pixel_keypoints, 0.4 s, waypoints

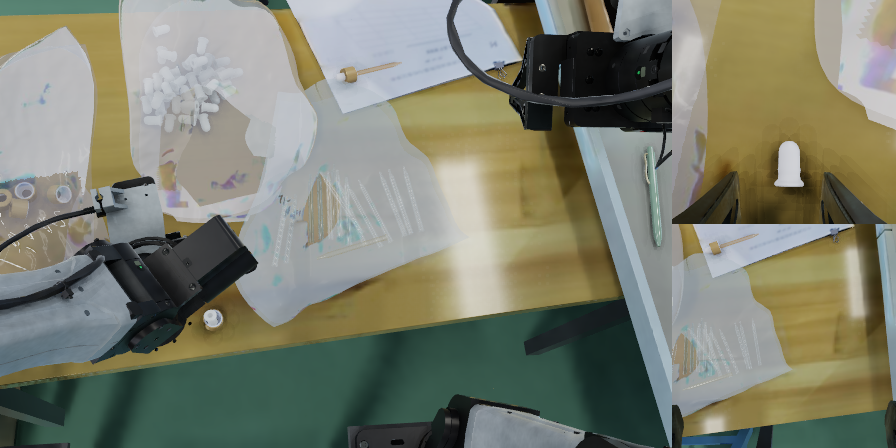R 201 -109 525, -17 -10 98, 99 -1 17, 98. L -220 37 708, -33 -22 92, 93 -24 28, 41. Camera 719, 17 -37 -91

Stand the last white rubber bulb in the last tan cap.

R835279500 L315594509339531508281552507
